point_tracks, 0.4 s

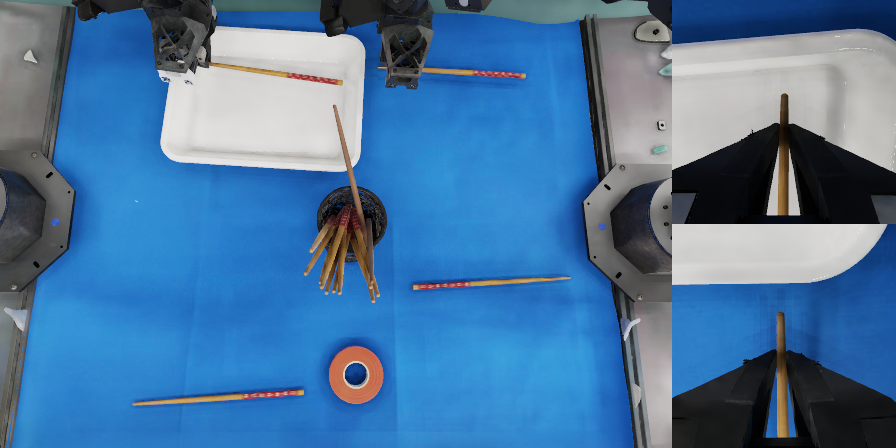R 96 -252 705, -2 21 98, 6 -98 21, 4. L -200 -249 675, -2 22 98, 15 -97 22, 3. Camera 665, 2 -21 -98
0: (410.8, 14.9, 0.587)
1: (396.5, 72.1, 0.702)
2: (397.0, 58.7, 0.707)
10: (178.2, 5.4, 0.558)
11: (205.9, 53.6, 0.678)
12: (202.7, 67.2, 0.673)

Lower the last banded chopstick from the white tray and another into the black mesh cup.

0: (444.8, -6.3, 0.507)
1: (411.3, 53.4, 0.624)
2: (412.3, 40.1, 0.627)
10: (144.3, -19.4, 0.474)
11: (195.9, 32.1, 0.593)
12: (189.5, 45.4, 0.592)
